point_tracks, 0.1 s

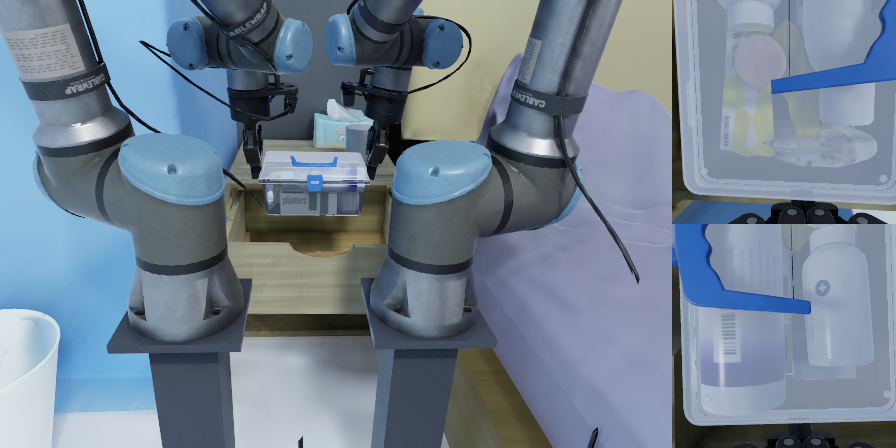R 71 -105 985, -19 90 39, -5 -40 91, 0. L -161 -105 962, 1 87 50, 7 50 -86, 0. Camera 376, 4 -92 -40
0: (383.0, 116.5, 0.939)
1: (370.4, 175.0, 0.976)
2: (369.3, 172.0, 0.994)
10: (250.7, 114.7, 0.902)
11: (256.4, 174.6, 0.953)
12: (257.2, 170.5, 0.971)

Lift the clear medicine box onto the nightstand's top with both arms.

0: (381.6, 111.1, 0.948)
1: (368.8, 169.2, 0.985)
2: (367.5, 166.3, 1.004)
10: (253.0, 109.1, 0.907)
11: (259.0, 168.9, 0.959)
12: (259.5, 165.1, 0.976)
